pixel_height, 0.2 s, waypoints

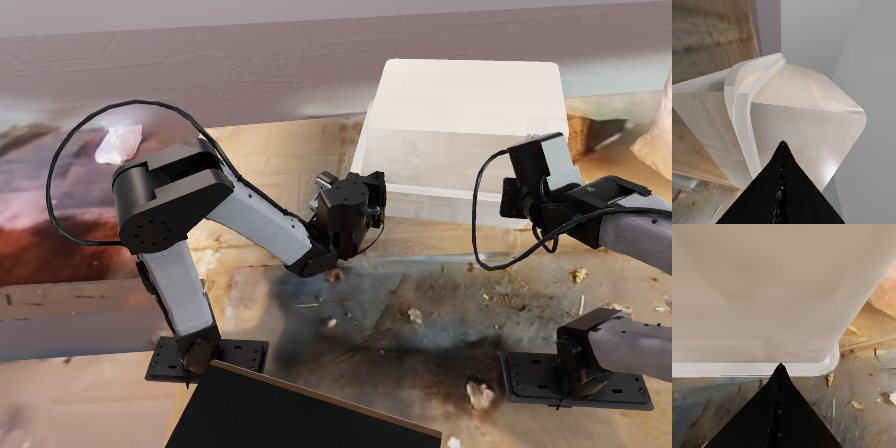R 295 542 508, 21 62 76, 97 -5 -23, 0. L 33 532 568, 36 11 93, 2 -99 11, 0. Camera 704, -7 76 65, 100 9 0

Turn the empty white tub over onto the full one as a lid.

R523180180506497504500 L383173169501503502500
